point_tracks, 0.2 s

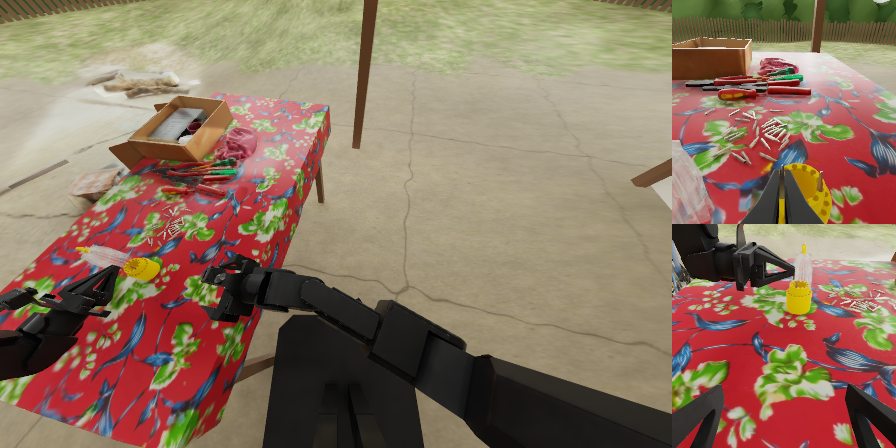R -266 138 417, -96 4 29, 11 -86 50, 82. L -541 112 454, 26 -80 55, 97 22 -14, 3. Base. Camera 521, 0 -51 -86
0: (261.3, 289.2, 0.382)
1: (205.3, 311.3, 0.392)
2: (225.4, 263.9, 0.443)
10: (59.1, 324.5, 0.388)
11: (115.8, 271.6, 0.453)
12: (108.2, 269.2, 0.456)
base: (0.000, 0.000, 0.000)

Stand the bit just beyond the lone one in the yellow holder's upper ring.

0: (261.4, 289.3, 0.383)
1: (205.3, 311.3, 0.392)
2: (225.3, 264.0, 0.443)
10: (61.2, 323.6, 0.390)
11: (116.9, 270.9, 0.455)
12: (110.3, 268.8, 0.457)
